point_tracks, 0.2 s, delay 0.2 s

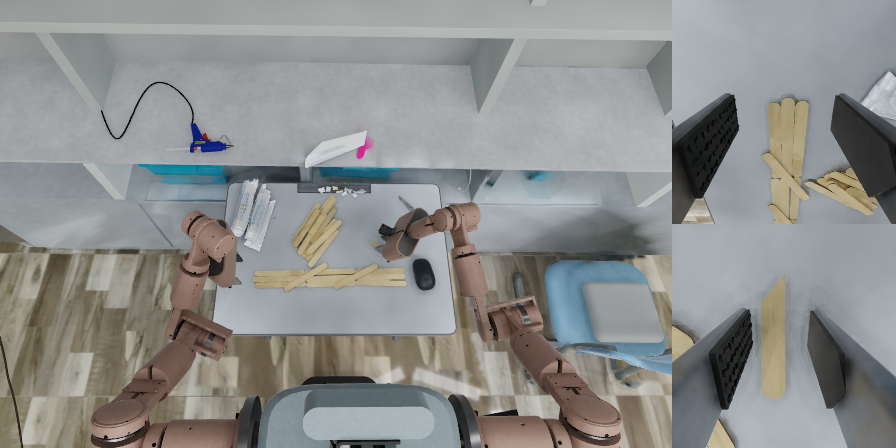R 145 62 1388, -35 22 91, 47 -80 38, 35. L -277 131 1263, 8 41 91, -4 -91 41, 59. Camera 1311, 2 -42 -91
0: (402.2, 236.4, 1.279)
1: (379.3, 251.3, 1.378)
2: (387.1, 236.8, 1.398)
10: (223.5, 256.2, 1.154)
11: (237.5, 257.7, 1.279)
12: (236.0, 284.7, 1.246)

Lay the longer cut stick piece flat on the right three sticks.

0: (401.0, 237.8, 1.280)
1: (378.3, 252.9, 1.379)
2: (386.0, 238.1, 1.400)
10: (223.5, 256.2, 1.154)
11: (237.5, 257.5, 1.279)
12: (236.0, 284.8, 1.246)
